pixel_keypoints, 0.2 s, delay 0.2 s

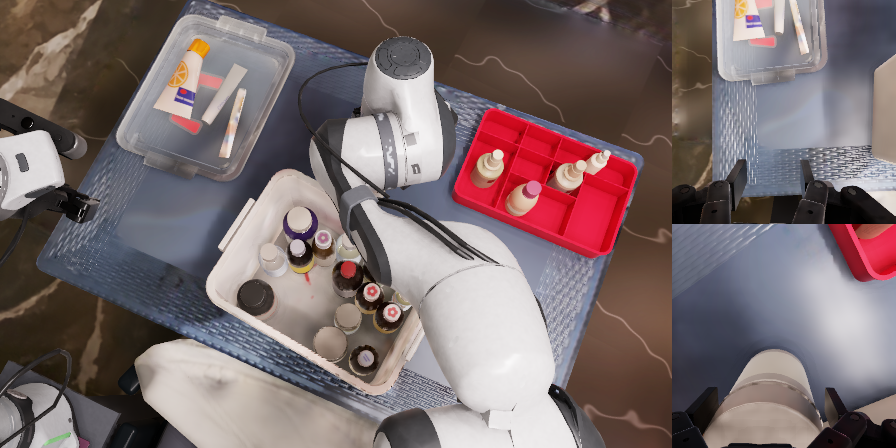R 78 -108 1063, -1 27 96, 58 78 -22, 88. L -372 -38 860, 12 4 99, 90 43 -12, 48. Camera 1113, 0 -26 -97

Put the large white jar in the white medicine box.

R541374506519379506555449506 L190448500263475500223445500
